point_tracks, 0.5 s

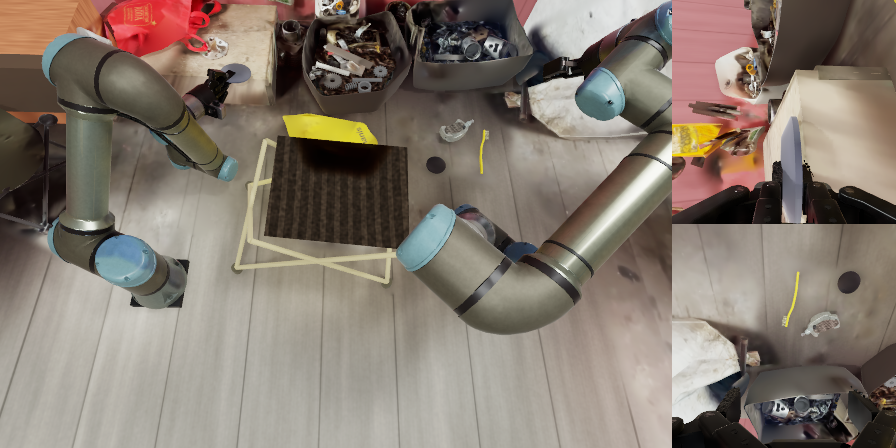R 517 -329 885, 0 -9 100, -100 -3 0, 88. L -337 -468 1243, 46 -70 56, -13 57 81, 15. Camera 1104, 2 -40 -92
0: (600.5, 61.6, 0.765)
1: (588.4, 79.2, 0.885)
2: (541.0, 77.9, 0.884)
10: (205.6, 96.2, 1.177)
11: (230.3, 81.6, 1.258)
12: (229.3, 71.9, 1.229)

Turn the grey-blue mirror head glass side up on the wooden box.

10: (205.5, 95.3, 1.174)
11: (230.1, 78.6, 1.249)
12: (229.5, 73.1, 1.232)
